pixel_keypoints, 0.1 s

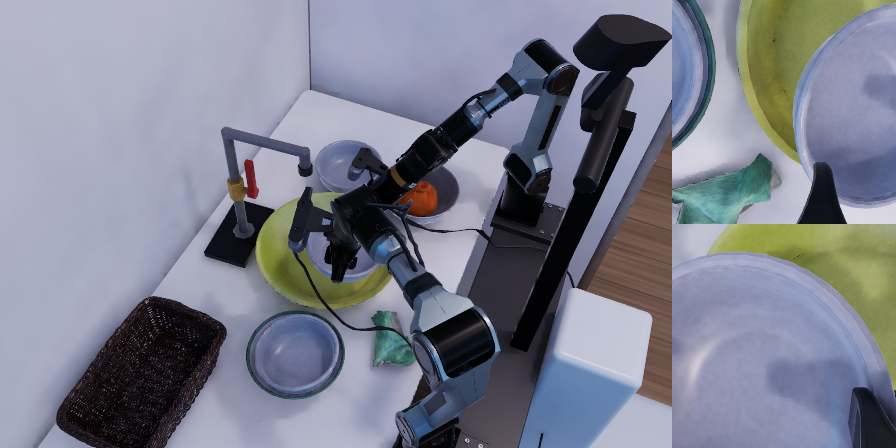R 47 -15 1341, -60 56 57, 31 -49 81, 7. L 11 42 1184, -9 30 95, 22 -92 31, 50. Camera 1186, 0 -63 -78

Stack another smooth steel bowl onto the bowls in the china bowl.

R561438494523492501526485496 L512505504510506504501564502
